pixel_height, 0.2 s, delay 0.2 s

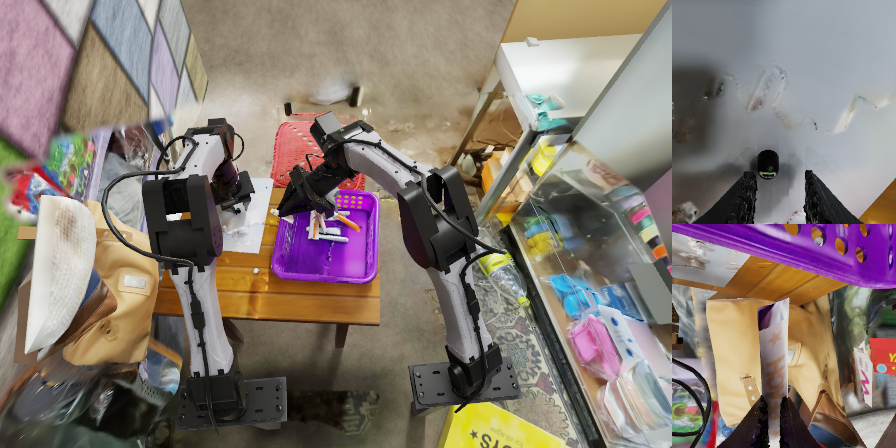R -123 717 445, -78 50 -36, 42 -1 -91, 8. L -251 839 532, 3 100 0, 92 -3 38, 26. Camera 855, -1 87 50, 100 1 0

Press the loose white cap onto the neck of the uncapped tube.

R282212138500500500494 L232206092527520495501
